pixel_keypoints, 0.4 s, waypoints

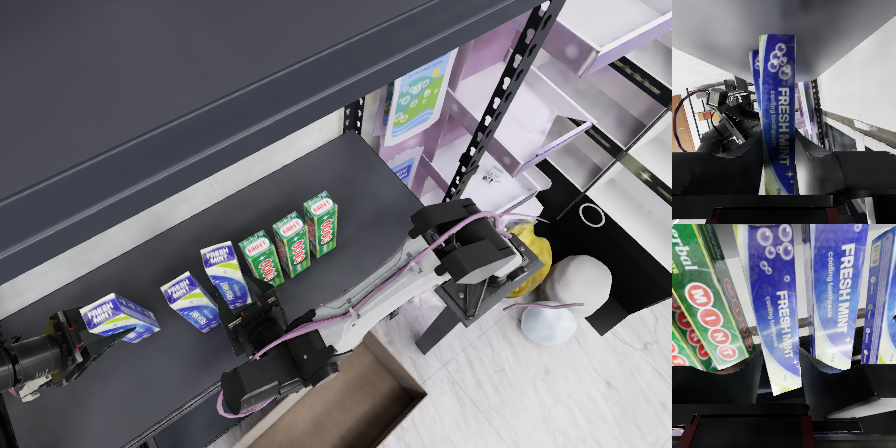R -173 103 676, -62 -47 63, -78 46 -43, 48. L -346 159 651, 54 -11 83, -52 -82 23, 34. Camera 795, 0 -47 -88

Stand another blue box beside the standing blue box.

R434660500404585487390598514 L225694518305645505311660516
